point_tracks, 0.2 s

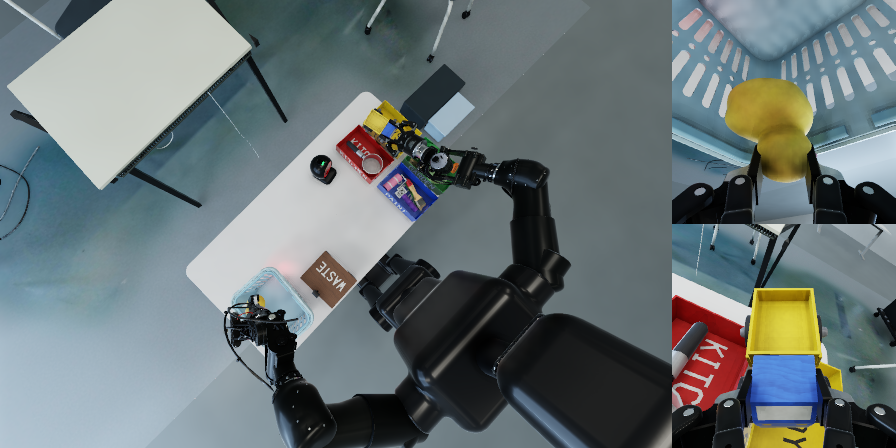R 212 -371 923, -56 -63 53, 53 -77 -36, 47. L -304 312 830, -50 13 86, 8 99 -10, 33. Camera 1047, 0 -10 -100
0: (411.3, 144.4, 0.859)
1: (384.1, 138.4, 0.935)
2: (394.4, 123.0, 0.911)
10: (258.3, 318.5, 0.728)
11: (251.5, 318.7, 0.828)
12: (250.8, 303.6, 0.833)

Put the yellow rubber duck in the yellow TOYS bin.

0: (411.5, 141.2, 0.859)
1: (388.6, 130.4, 0.930)
2: (392.3, 125.9, 0.925)
10: (258.1, 318.7, 0.727)
11: (251.2, 314.1, 0.829)
12: (250.9, 308.3, 0.831)
